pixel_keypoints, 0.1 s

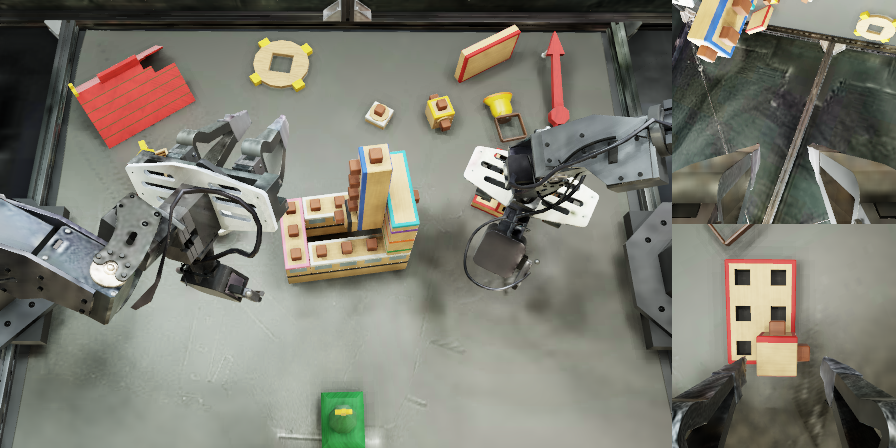R 240 -33 857, 11 16 98, 90 40 -17, 54. L -70 -93 617, 44 -61 66, -88 -16 45, 36. Camera 839, 0 -38 -92

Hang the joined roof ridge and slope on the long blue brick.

R699433510654447509710482508 L352464500405349499450357502
